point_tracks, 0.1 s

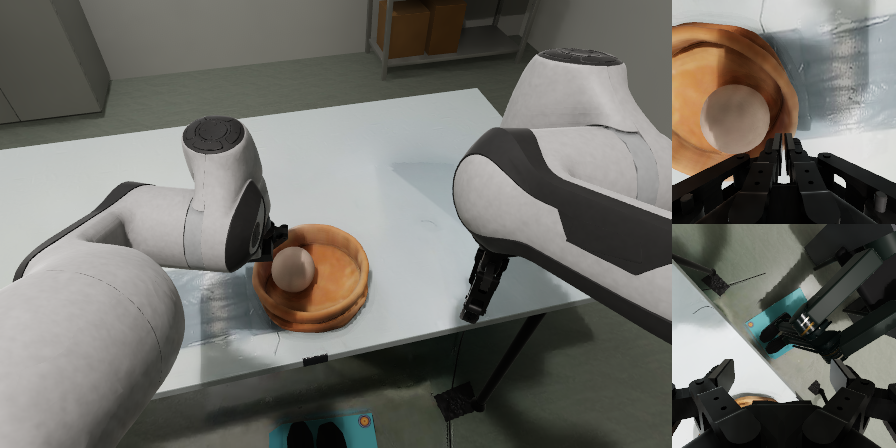R 194 96 605, -7 75 66, -42 58 -70, 85. L -143 49 784, -1 46 89, -100 5 -4, 4. Camera 756, 0 -67 -74
0: (503.5, 229.2, 0.525)
1: (482.7, 268.3, 0.641)
2: (467.5, 320.7, 0.568)
10: (245.3, 219.5, 0.678)
11: (249.9, 251.4, 0.783)
12: (263.5, 250.7, 0.784)

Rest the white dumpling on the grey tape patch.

10: (254.5, 220.4, 0.679)
11: (246.5, 252.6, 0.784)
12: (282.9, 250.7, 0.787)
